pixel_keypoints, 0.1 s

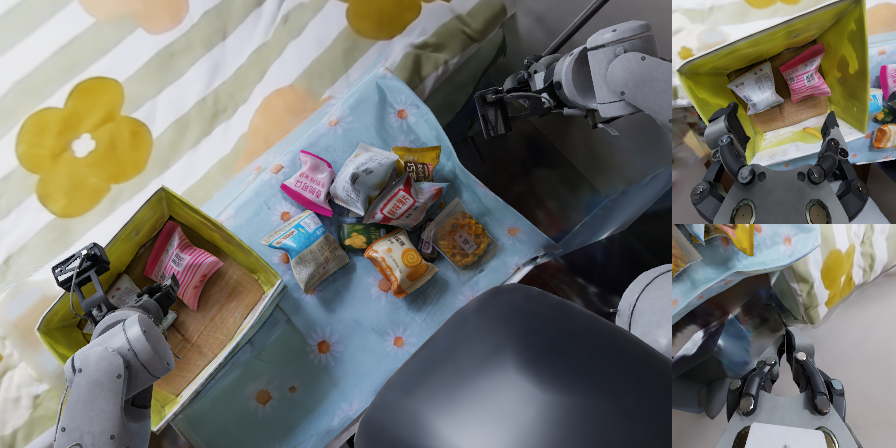R 282 -207 1028, -28 -9 96, -29 -94 -17, 0. L -290 113 984, -20 -18 96, 84 -54 7, 104. Camera 1179, 0 -18 -98

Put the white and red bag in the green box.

R726288500 L315646505362578502290626507
